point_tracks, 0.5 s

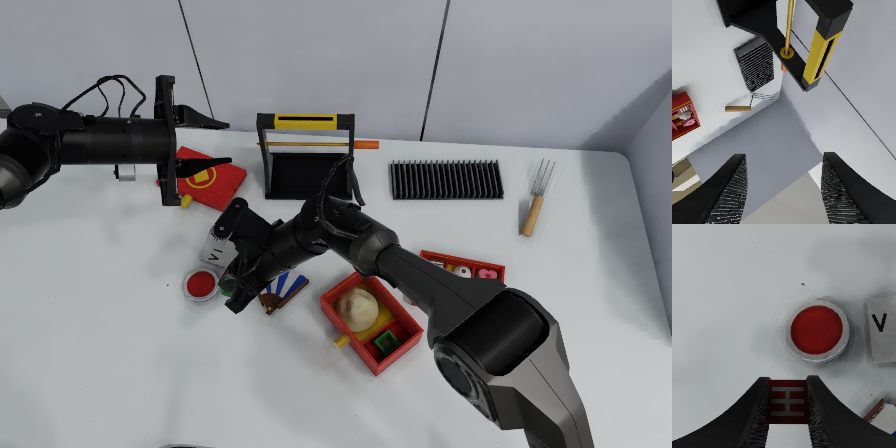R -156 80 805, -67 37 64, 30 -65 70, 20. L -158 -110 743, 80 -7 60, -3 -100 -9, 39. Camera 827, 0 -50 -87
0: (279.9, 250.7, 0.729)
1: (224.3, 288.4, 0.792)
2: (236.1, 269.0, 0.819)
10: (129.4, 141.2, 0.672)
11: (218.8, 120.8, 0.741)
12: (220.7, 164.8, 0.746)

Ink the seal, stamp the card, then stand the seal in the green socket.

0: (299.3, 221.0, 0.736)
1: (235.8, 255.6, 0.790)
2: (244.1, 251.4, 0.807)
10: (131.5, 138.1, 0.669)
11: (221.3, 116.8, 0.737)
12: (223.2, 161.5, 0.743)
